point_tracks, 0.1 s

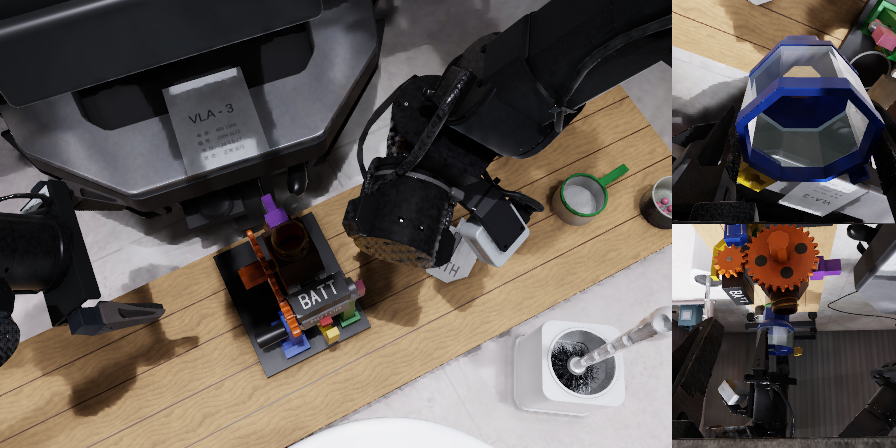R -180 27 560, 57 6 82, -40 -85 34, 100. L 72 -19 624, 3 30 96, -68 71 -20, 64. Camera 912, 0 -35 -94
0: (-11.2, 251.3, 0.461)
1: (149.0, 317.1, 0.539)
2: (108.9, 197.5, 0.580)
10: (422.6, 154.8, 0.509)
11: (381.7, 235.0, 0.616)
12: (438.2, 174.0, 0.632)

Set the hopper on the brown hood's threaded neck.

0: (-11.2, 251.4, 0.461)
1: (149.0, 318.1, 0.539)
2: (108.9, 197.3, 0.580)
10: (358.7, 145.6, 0.466)
11: (342.8, 222.7, 0.574)
12: (370.9, 187.2, 0.585)
